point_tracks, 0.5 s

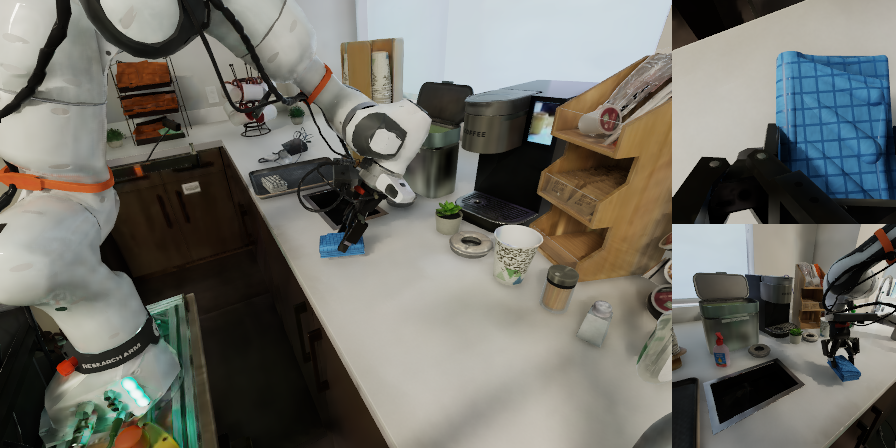R 13 42 798, -44 80 41, -1 -47 88, 68. Camera 484, -9 -87 -49
0: (365.2, 200.7, 0.749)
1: (342.0, 251.2, 0.759)
2: (341.0, 232.6, 0.837)

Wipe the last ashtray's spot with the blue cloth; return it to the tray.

0: (393.5, 206.8, 0.720)
1: (375.5, 259.2, 0.730)
2: (364.7, 249.0, 0.768)
